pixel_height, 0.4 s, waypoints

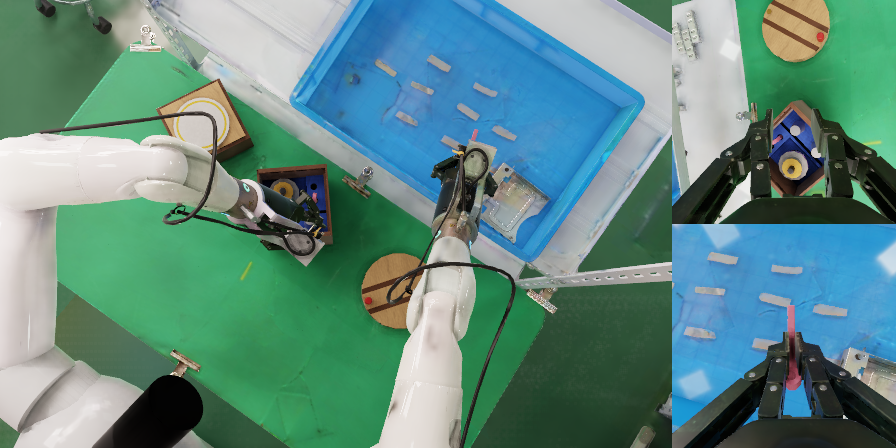R 244 1167 326, 26 64 72, 95 -1 -33, 6. L -43 1208 183, 42 91 -6, -63 24 -74, 36. Camera 1539, 0 99 16, 100 0 0

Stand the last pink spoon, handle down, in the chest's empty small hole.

R454162393498497514494 L313232331500500500501
